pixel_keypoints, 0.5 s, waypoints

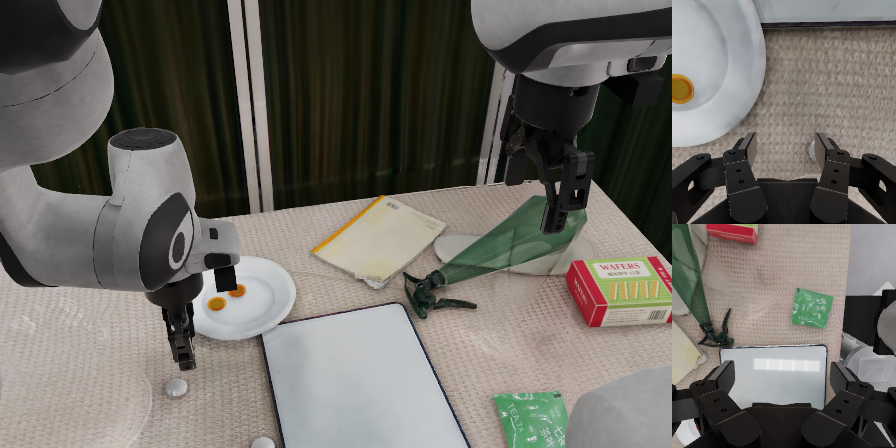R 213 -24 696, 1 79 61, 21 60 -78, 85. L -207 166 884, -1 79 62, 22 60 -77, 52. Camera 726, 0 -78 -62

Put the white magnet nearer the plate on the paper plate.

L323611459340741459338675465
